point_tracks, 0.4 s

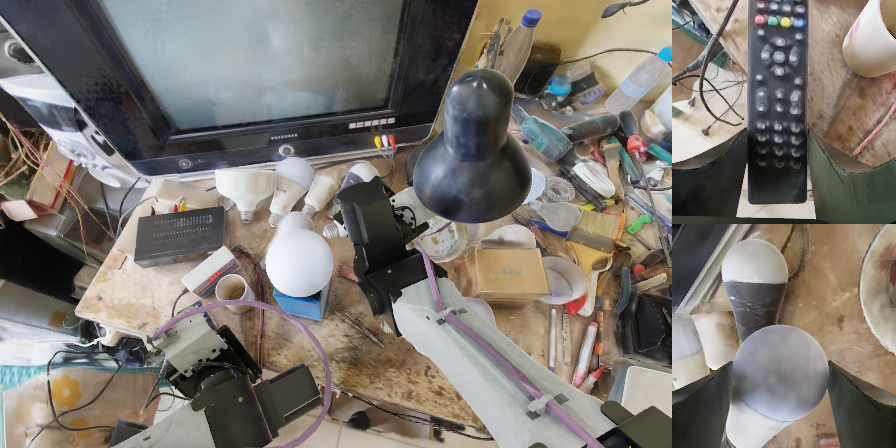R 57 -14 615, 16 -48 86, 73 64 22, 68. L -188 220 552, -50 -25 83, 78 -54 31, 44. Camera 628, 0 -45 -89
0: (361.5, 253.0, 0.511)
1: (350.1, 200.2, 0.605)
2: (384.9, 231.8, 0.624)
10: (239.0, 412.7, 0.452)
11: (236.6, 347.3, 0.562)
12: (201.7, 373.6, 0.542)

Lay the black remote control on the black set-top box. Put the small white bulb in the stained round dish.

0: (382.3, 274.8, 0.522)
1: (356.7, 212.6, 0.594)
2: (385.4, 234.2, 0.631)
10: (225.0, 395.2, 0.393)
11: (219.4, 331.1, 0.501)
12: (188.3, 358.2, 0.484)
